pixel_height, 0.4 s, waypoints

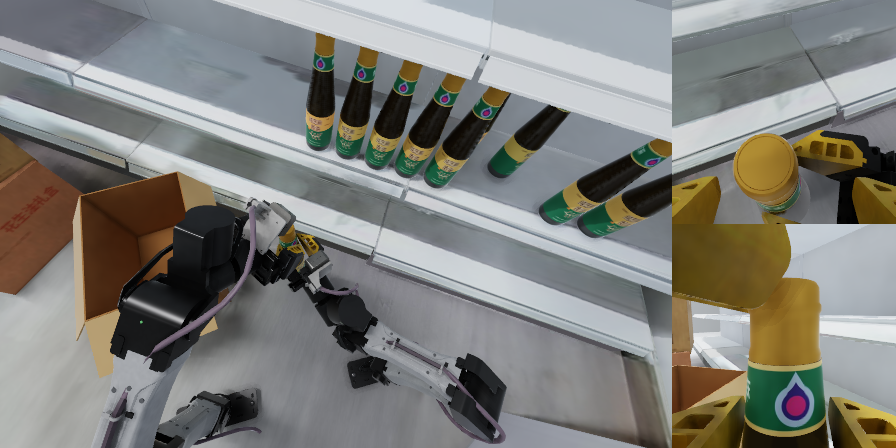R -39 538 227, -58 -32 75, 79 -1 61, 41. L -51 476 214, 53 55 64, 77 0 -64, 65. Camera 905, 10 88 46, 99 -11 0

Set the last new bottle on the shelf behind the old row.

R305241399502507502459 L260263398496500503501
